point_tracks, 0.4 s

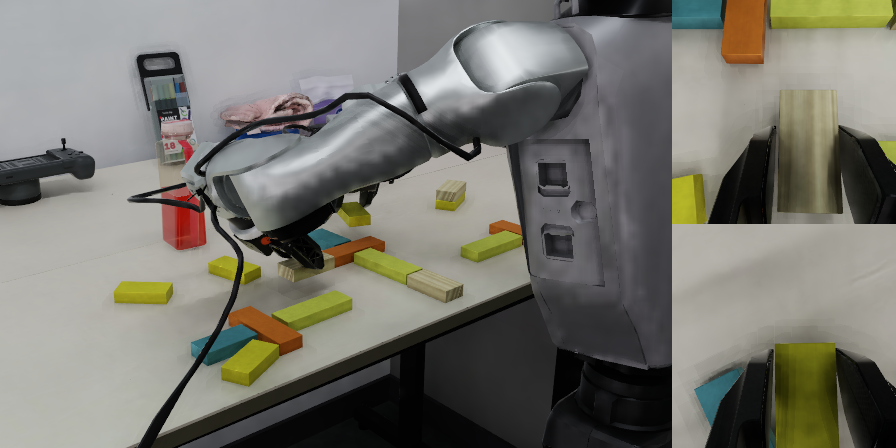R 18 -26 1093, -14 60 79, 97 -9 24, 29. L -33 38 920, 54 51 67, 66 24 -71, 29. Camera 386, 0 -94 -34
0: (364.4, 144.2, 0.998)
1: (331.8, 206.5, 1.087)
2: (366.8, 203.3, 1.099)
10: (241.7, 201.2, 0.839)
11: (320.8, 263.9, 0.902)
12: (293.3, 252.0, 0.937)

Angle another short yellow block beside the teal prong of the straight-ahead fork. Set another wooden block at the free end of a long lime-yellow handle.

0: (364.8, 146.1, 1.002)
1: (342.8, 207.1, 1.094)
2: (357.1, 205.8, 1.099)
10: (253.8, 201.8, 0.837)
11: (323.9, 260.7, 0.910)
12: (312.5, 255.8, 0.924)
